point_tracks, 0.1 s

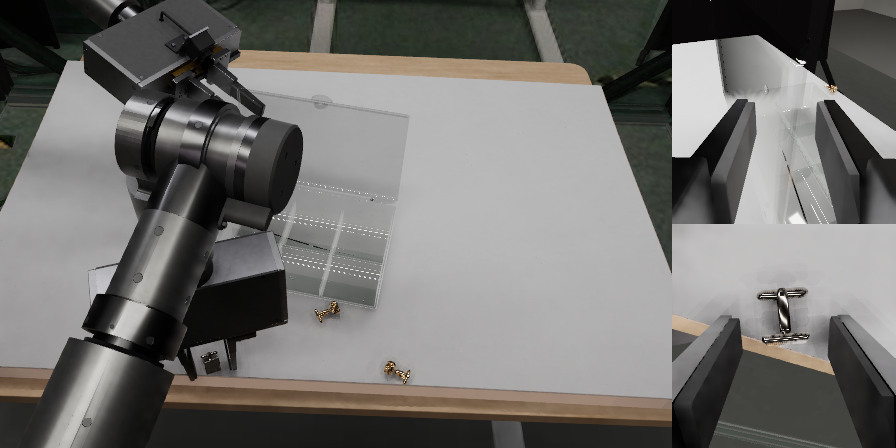R -123 137 630, -3 64 77, 96 -21 21, 32. L -98 -120 681, 77 61 -17, -57 56 -60, 23. Camera 585, 2 -65 -76
0: (193.5, 294.9, 0.538)
1: (184.6, 369.5, 0.625)
2: (237.2, 356.1, 0.636)
10: (162.1, 47.8, 0.702)
11: (230.4, 120.8, 0.669)
12: (257.2, 102.2, 0.694)

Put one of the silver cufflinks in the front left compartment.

0: (193.8, 295.5, 0.539)
1: (187.6, 369.4, 0.626)
2: (234.8, 357.4, 0.636)
10: (161.1, 48.1, 0.700)
11: (229.7, 120.9, 0.667)
12: (256.1, 102.8, 0.692)
